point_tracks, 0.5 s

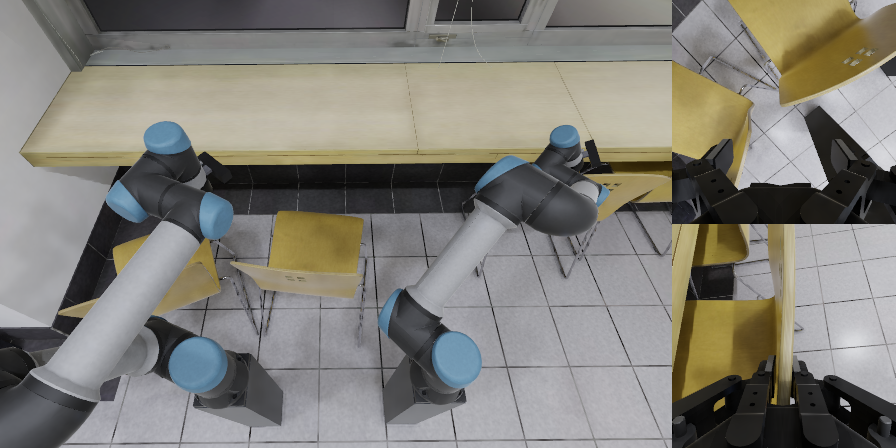R 864 -160 1307, 58 38 72, -5 90 -43, 12. L -325 -15 933, 0 52 85, 76 56 -34, 85. Camera 1090, -1 -54 -84
0: (570.3, 163.3, 1.221)
1: (573.1, 176.0, 1.314)
2: (575.2, 183.6, 1.300)
10: (195.1, 190.3, 0.831)
11: (223.9, 229.5, 0.915)
12: (198.1, 207.3, 0.952)

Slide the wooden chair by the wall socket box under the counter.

0: (569.0, 159.4, 1.233)
1: (572.3, 173.7, 1.323)
2: (573.5, 178.3, 1.314)
